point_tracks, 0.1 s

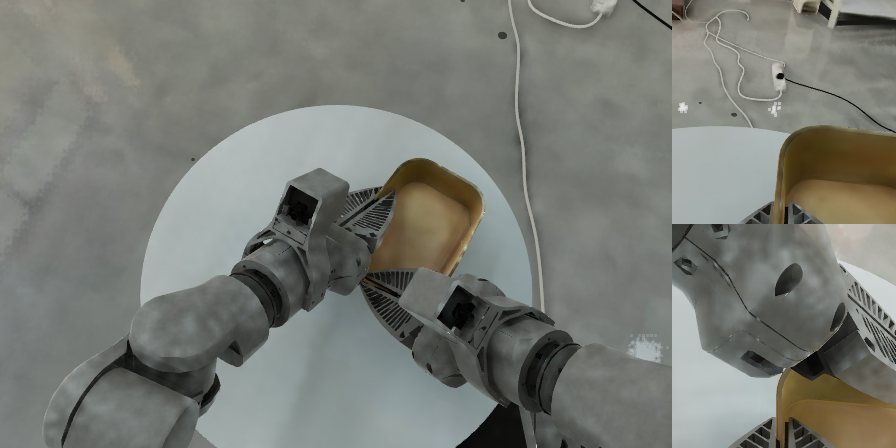R 43 70 638, -52 -19 83, 55 -82 15, 3. L 59 -31 678, 54 -39 75, 82 45 -35, 3. Camera 705, -1 -35 -94
0: (445.7, 320.8, 0.539)
1: (368.3, 293.7, 0.637)
2: (379.1, 276.7, 0.640)
10: (330.7, 239.4, 0.588)
11: (392.9, 202.8, 0.674)
12: (376.6, 194.4, 0.682)

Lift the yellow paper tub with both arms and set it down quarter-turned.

0: (440.4, 313.3, 0.541)
1: (367.0, 282.5, 0.640)
2: (378.0, 267.7, 0.643)
10: (331.9, 224.1, 0.592)
11: (396.8, 192.6, 0.676)
12: (382.8, 184.2, 0.684)
